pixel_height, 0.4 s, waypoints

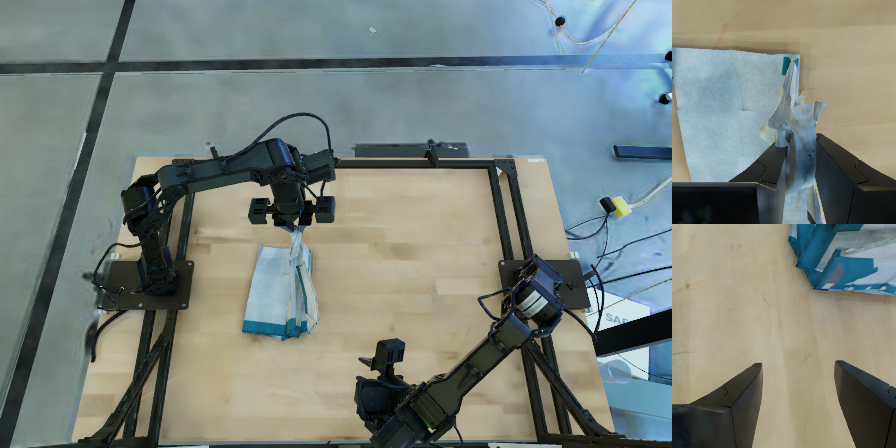R 70 953 85, -55 68 48, 13 -49 86, 38. L -79 883 386, 12 97 -20, 99 -12 -3, 13. Camera 1049, 1 91 41, 100 -1 0

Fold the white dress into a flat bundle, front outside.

R364369096500500500501 L284235168496503466487
